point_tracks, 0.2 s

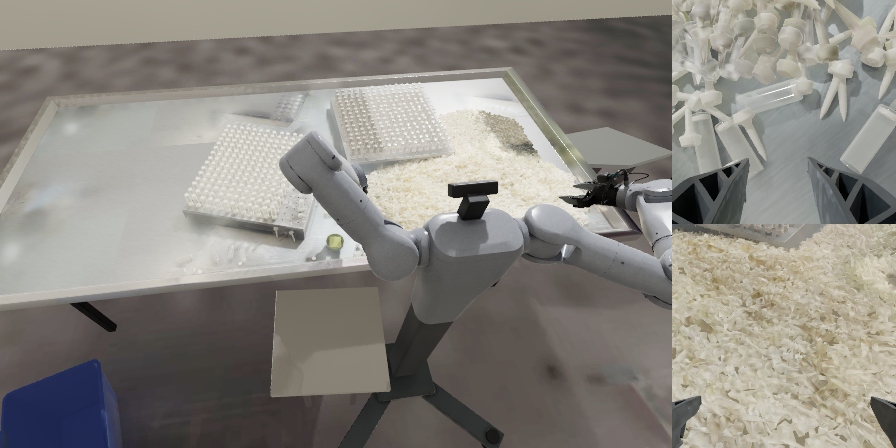R 792 -109 1216, -48 -17 86, 80 -48 36, 82. L 37 -40 1303, 1 33 94, 51 81 -29, 29. Camera 1103, 1 -60 -80
0: (609.7, 195.5, 1.113)
1: (560.7, 198.6, 1.198)
2: (577.9, 185.3, 1.234)
10: (346.6, 199.9, 1.190)
11: (349.6, 218.4, 1.296)
12: (342.6, 207.6, 1.310)

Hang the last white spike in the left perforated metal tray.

10: (357.5, 196.1, 1.199)
11: (356.5, 218.2, 1.298)
12: (350.6, 206.9, 1.316)
